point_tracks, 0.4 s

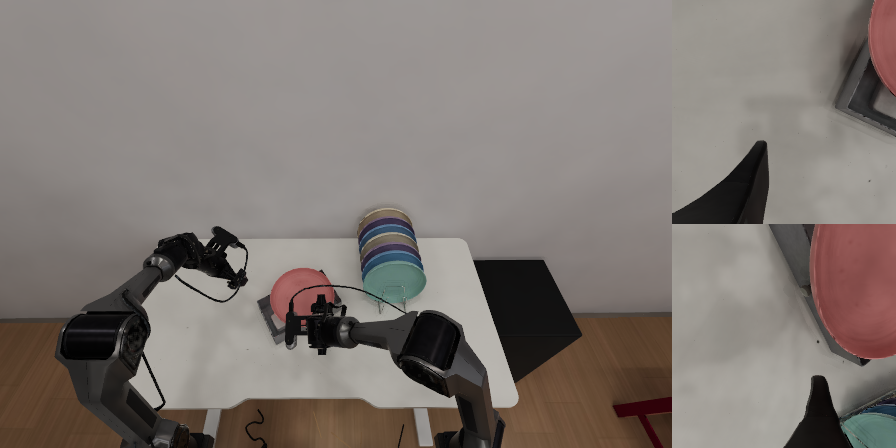R -39 266 890, -2 21 98, -1 -98 21, 50. L -295 133 905, 19 38 90, 83 42 -35, 100. Camera 1005, 0 -66 -75
0: (320.8, 325.9, 0.772)
1: (321.8, 335.1, 0.882)
2: (321.7, 308.3, 0.897)
10: (205.9, 259.8, 0.796)
11: (245.6, 282.6, 0.883)
12: (214.6, 262.0, 0.926)

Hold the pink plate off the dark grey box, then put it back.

0: (313.5, 326.9, 0.785)
1: (314.7, 334.6, 0.896)
2: (313.5, 308.5, 0.909)
10: (209.9, 256.0, 0.810)
11: (249.0, 278.3, 0.898)
12: (218.9, 257.3, 0.941)
